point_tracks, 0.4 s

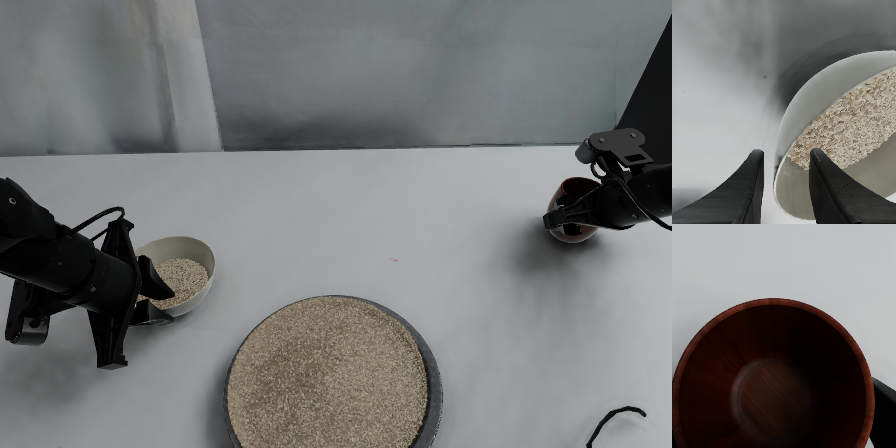R 358 -13 668, -14 17 98, 97 -17 17, 85. L -213 98 544, 32 41 86, -17 -87 47, 25. Camera 494, -2 -73 -69
0: (644.0, 197.1, 0.551)
1: (546.7, 221.1, 0.660)
2: (609.5, 209.4, 0.677)
10: (78.6, 274.8, 0.441)
11: (159.1, 288.5, 0.555)
12: (158.4, 324.0, 0.534)

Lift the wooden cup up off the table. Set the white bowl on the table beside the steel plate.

0: (640.9, 192.3, 0.552)
1: (559.6, 214.0, 0.664)
2: (591.6, 207.7, 0.673)
10: (80.0, 277.1, 0.441)
11: (159.8, 300.5, 0.548)
12: (159.4, 316.4, 0.539)
